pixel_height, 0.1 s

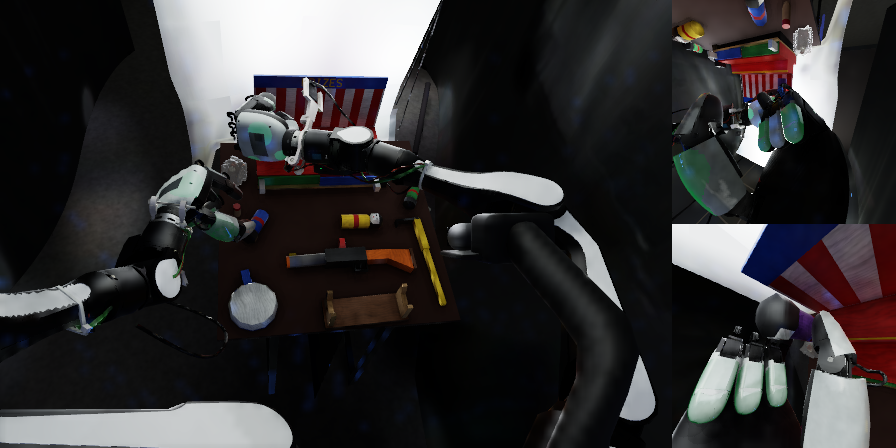R -55 636 656, -7 83 56, 99 0 13, 29, tips 46 98 68, 47 45 73, 21 76 6, 35 73 -11, 48 72 -25. L -78 642 434, 89 28 37, -39 2 92, 51, tips 30 -108 74, 31 -31 78, 20 -73 13, 36 -71 1, 49 -73 -16. Camera 800, 11 83 55, 99 -13 0

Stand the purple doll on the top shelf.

R266118163500500500471t500500500 L242211159500500500506t500501500i500500500
